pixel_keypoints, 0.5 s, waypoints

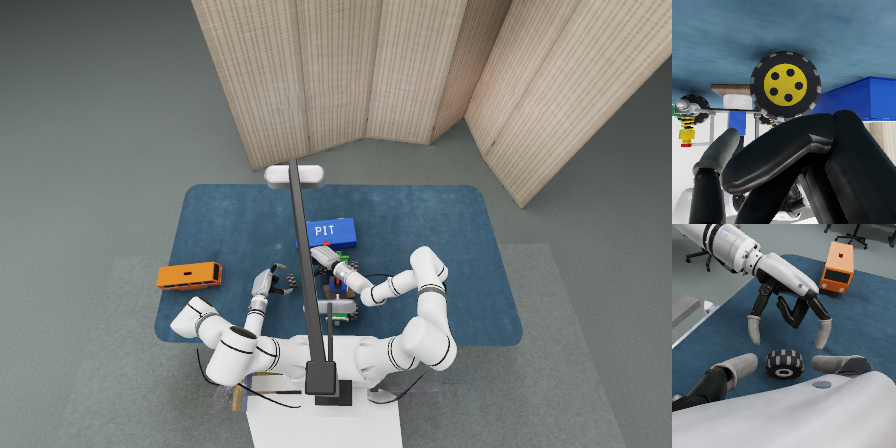R -119 168 1207, -80 50 32, -39 -85 37, 51, tips -3 86 134, -15 130 153, -14 79 81, -30 80 71, -46 83 61. L -195 218 1254, 84 -10 53, -38 -81 45, 86, tips 4 70 142, 16 149 150, 18 80 81, 34 81 71, 54 79 71. Camera 1288, -1 -48 -88

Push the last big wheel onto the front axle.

R508537484482569476477547471l500500500 L423591501449562503458602498t500501500i500499500r500500500l500500500
